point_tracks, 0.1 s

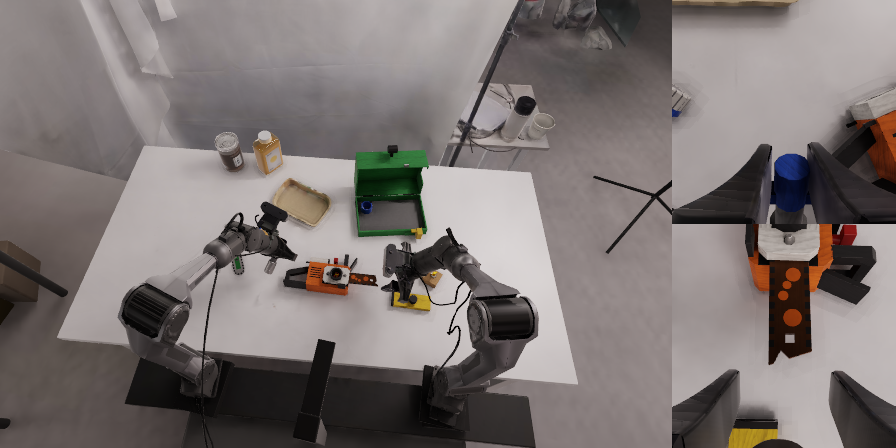R 140 147 1037, -54 36 76, 14 -85 50, 53. L -157 62 1057, 24 16 96, 86 43 -28, 19. Camera 1059, 1 -51 -86
0: (418.0, 265.6, 0.946)
1: (386.3, 290.5, 1.019)
2: (388.1, 265.9, 1.056)
10: (261.2, 241.2, 0.942)
11: (285.2, 249.2, 1.052)
12: (273.9, 243.0, 1.063)

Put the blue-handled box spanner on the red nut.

0: (418.1, 265.5, 0.946)
1: (386.4, 290.3, 1.019)
2: (388.1, 266.0, 1.056)
10: (262.0, 247.0, 0.914)
11: (289.4, 244.6, 1.022)
12: (283.5, 241.3, 1.028)
